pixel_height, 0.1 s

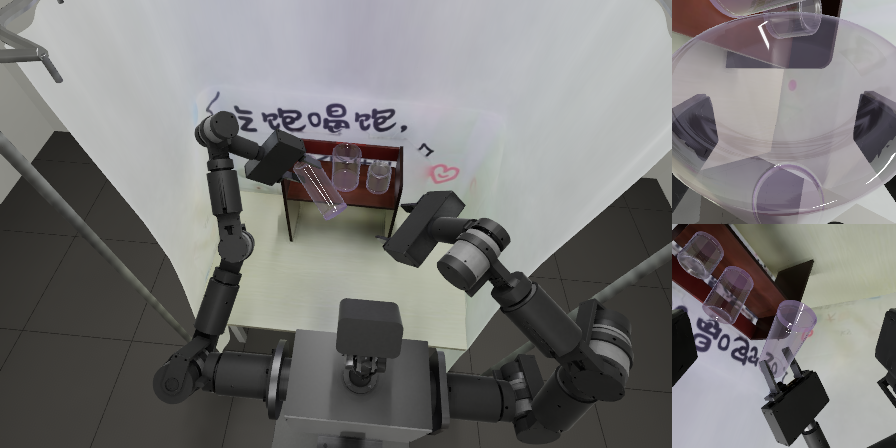R 149 710 485, -33 75 57, -62 29 -73, 86. L -59 806 724, 74 64 21, 63 -77 10, 65. Camera 1310, 2 83 56, 100 -2 0

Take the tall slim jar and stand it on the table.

R374213597497502508500 L311178514472490488495
